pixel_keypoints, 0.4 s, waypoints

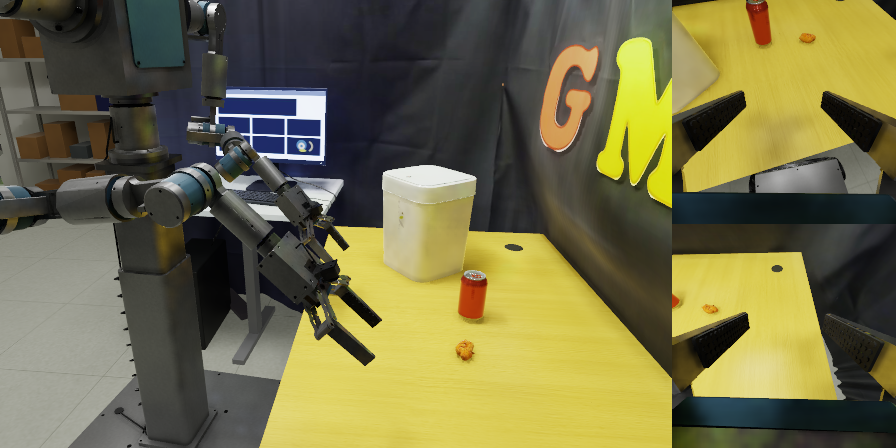R 61 182 704, 73 68 9, -18 32 -93, 92. L 12 85 1163, 65 76 0, -37 32 -87, 93. Base. Camera 620, 0 -94 -34

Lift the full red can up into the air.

R483599500 L474496500496563500512538500 B517509494
